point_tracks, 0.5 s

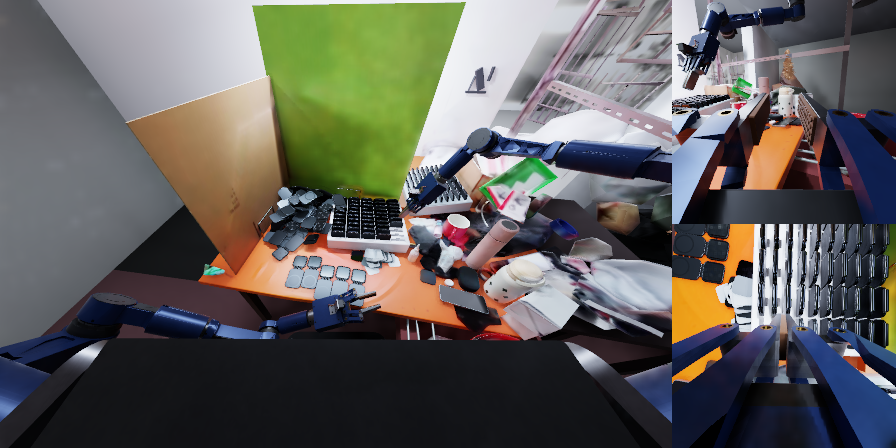R 268 -39 750, -43 61 67, 9 -71 70, 0. L 111 226 555, 96 -28 -5, 18 72 -67, 30. Base. Camera 682, 0 -68 -73
0: (425.5, 192.6, 0.669)
1: (403.5, 216.0, 0.743)
2: (402.7, 212.6, 0.757)
10: (334.8, 311.3, 0.560)
11: (376.4, 309.2, 0.538)
12: (371.1, 292.5, 0.571)
base: (0.000, 0.000, 0.000)

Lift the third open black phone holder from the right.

10: (332.8, 314.4, 0.565)
11: (373.9, 311.4, 0.542)
12: (368.8, 296.1, 0.583)
